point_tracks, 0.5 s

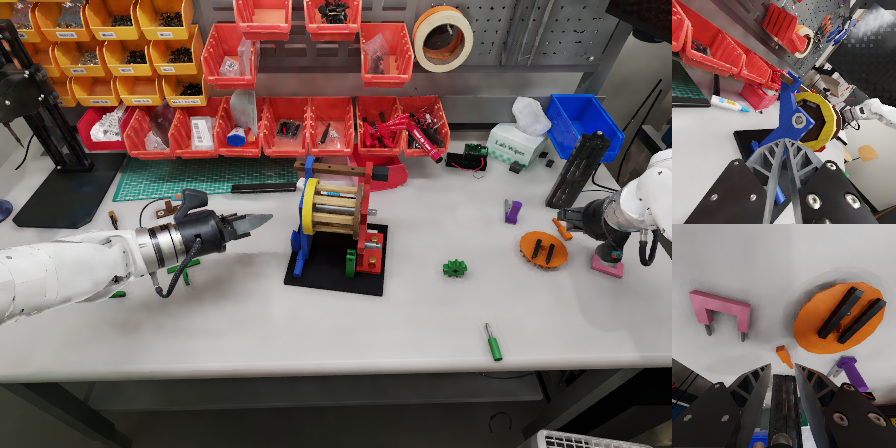R 500 7 823, 10 21 97, -98 -15 14, 27. L -128 -8 742, 86 -26 45, 48 9 -87, 0. Camera 672, 0 -67 -74
0: (611.5, 213.4, 0.706)
1: (590.8, 228.9, 0.819)
2: (566.4, 225.5, 0.826)
10: (202.0, 237.1, 0.688)
11: (268.7, 219.9, 0.734)
12: (265.2, 219.1, 0.751)

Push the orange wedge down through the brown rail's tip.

0: (604.3, 216.8, 0.727)
1: (584.8, 231.5, 0.840)
2: (561.5, 228.4, 0.846)
10: (201.9, 236.9, 0.689)
11: (268.7, 219.8, 0.734)
12: (265.1, 219.0, 0.751)
